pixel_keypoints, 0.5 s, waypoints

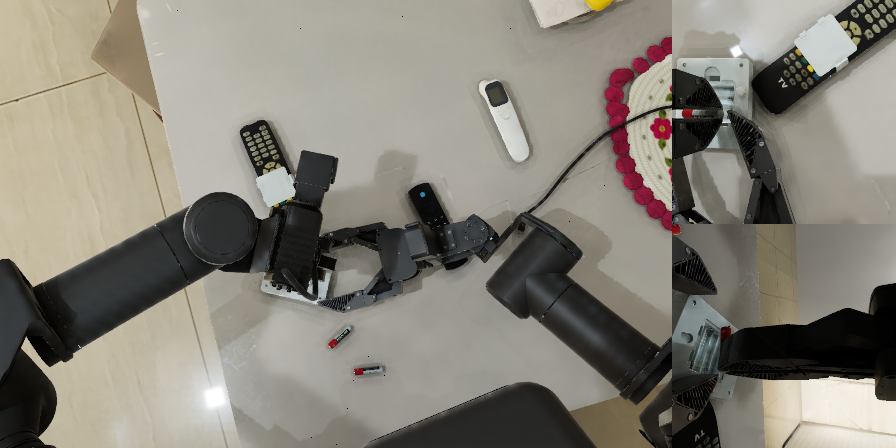R -32 77 1030, -93 27 23, -23 -95 20, 72. L -44 58 1004, 2 14 99, 98 21 -4, 9. Camera 1063, 0 -20 -98

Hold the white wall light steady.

R554546504486619505473536504 L468551504480563504466559504
